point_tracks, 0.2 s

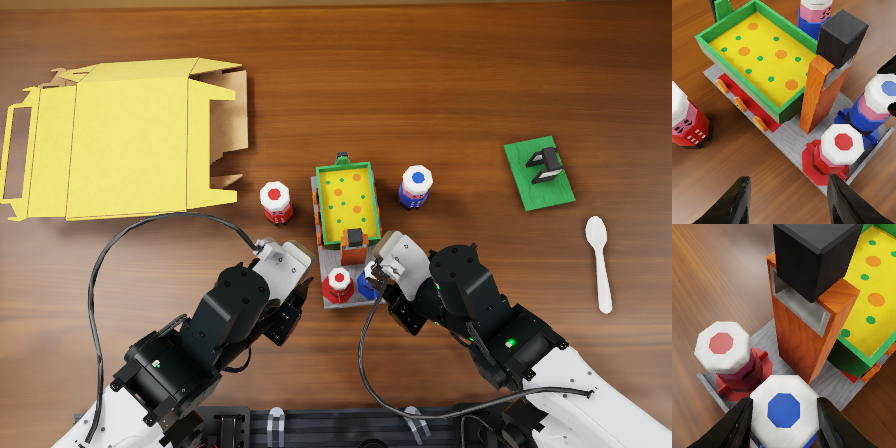R 64 72 819, -61 -25 75, 62 -74 26, 31. L -57 70 778, 47 -38 80, 79 59 -18, 40. Camera 917, 0 -31 -95
0: (443.7, 303.4, 0.728)
1: (370.1, 287.8, 0.812)
2: (391.3, 260.6, 0.825)
10: (241.5, 320.3, 0.682)
11: (311.3, 288.7, 0.773)
12: (277.6, 262.2, 0.784)

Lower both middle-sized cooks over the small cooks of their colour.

0: (442.5, 304.1, 0.736)
1: (372.2, 285.6, 0.821)
2: (389.1, 264.6, 0.832)
10: (241.4, 320.3, 0.683)
11: (310.9, 288.5, 0.773)
12: (277.8, 262.5, 0.784)
